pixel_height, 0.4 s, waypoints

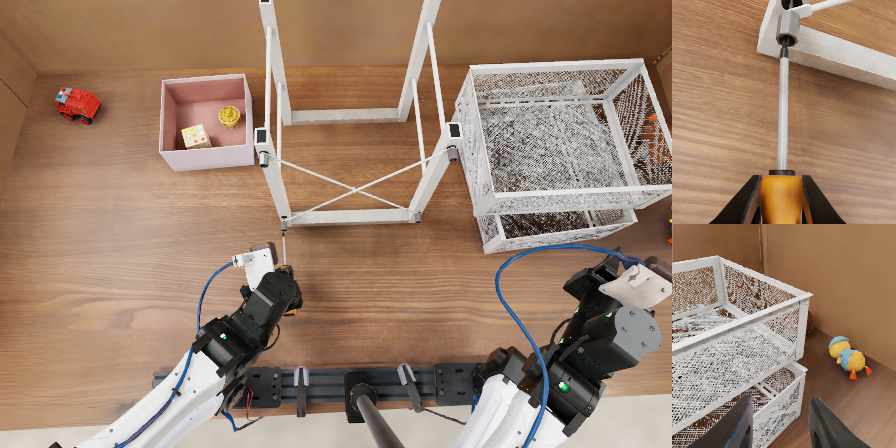R 448 634 166, 63 19 76, 77 0 -64, 29. L -98 820 190, 16 70 70, 93 -34 12, 20. Camera 893, 0 94 34, 100 0 0

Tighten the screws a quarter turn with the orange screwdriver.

R624261259500500500499 L286271072501500500480
